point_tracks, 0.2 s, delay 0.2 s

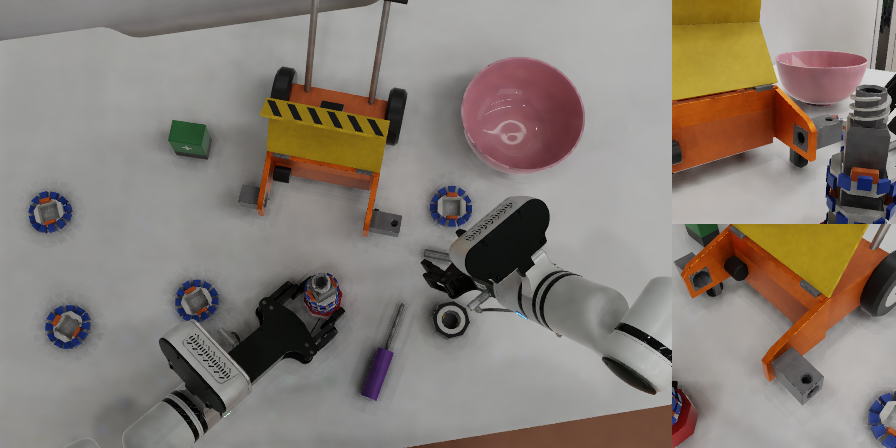R 134 35 942, -37 -18 91, 75 -63 19, 50. L -23 96 967, 66 -52 54, 70 69 -19, 47. Camera 975, 0 -25 -97
0: (508.4, 278.6, 0.833)
1: (428.5, 273.1, 0.936)
2: (471.8, 235.1, 0.949)
10: (245.3, 364.9, 0.902)
11: (336.5, 323.3, 0.961)
12: (298.3, 284.1, 0.973)

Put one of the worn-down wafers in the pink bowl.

0: (495.5, 313.7, 0.815)
1: (410.0, 307.6, 0.913)
2: (447.7, 263.7, 0.927)
10: (245.3, 364.9, 0.902)
11: (323.3, 309.7, 0.965)
12: (311.2, 297.3, 0.969)
